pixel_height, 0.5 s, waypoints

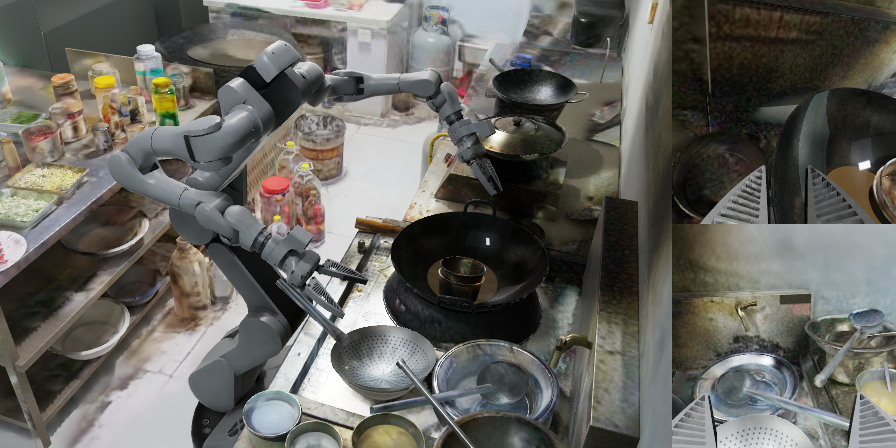R 39 1043 1218, 85 34 -40, -44 2 -90, 119. L 494 1091 1787, 47 66 -59, -60 -25 -76, 32. Base. Camera 1310, 0 56 83, 100 0 0

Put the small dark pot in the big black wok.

L498185191506472501503 B500500500
